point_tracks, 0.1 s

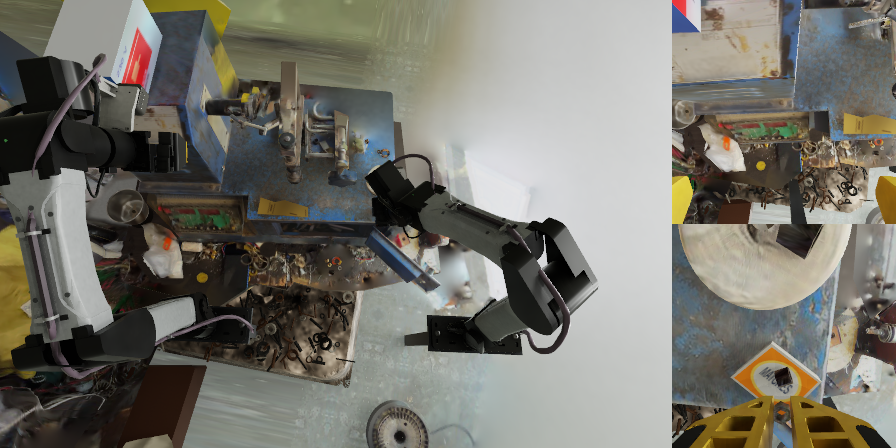R 129 -32 890, -4 -2 100, 100 -9 4, 7. L -326 -128 631, 4 -17 99, 100 5 -3, 94. Camera 1132, 1 -32 -95
0: (399.3, 210.0, 0.770)
1: (383.2, 211.5, 0.889)
2: (393.9, 210.5, 0.890)
10: (101.6, 147.5, 0.512)
11: (180.6, 151.9, 0.629)
12: (116.2, 148.8, 0.632)

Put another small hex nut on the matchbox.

0: (397.6, 211.1, 0.778)
1: (383.3, 213.2, 0.897)
2: (392.3, 212.4, 0.898)
10: (101.5, 147.4, 0.512)
11: (180.5, 151.8, 0.629)
12: (116.2, 148.7, 0.632)
